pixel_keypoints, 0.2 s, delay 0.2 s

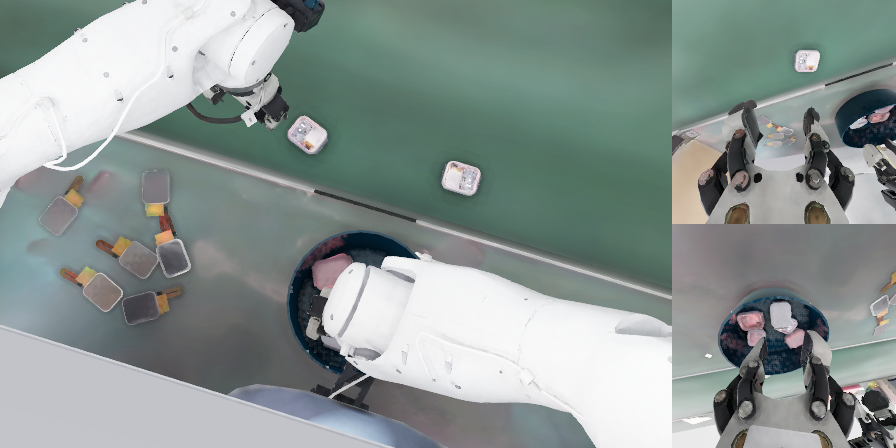R 9 118 1132, -15 15 98, -92 -38 -9, 48. L -99 -142 1148, 0 18 98, 80 60 -11, 59. Camera 1225, 0 -19 -98

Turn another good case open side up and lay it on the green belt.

R525647523531669521483640521 L407270500445353500390291500
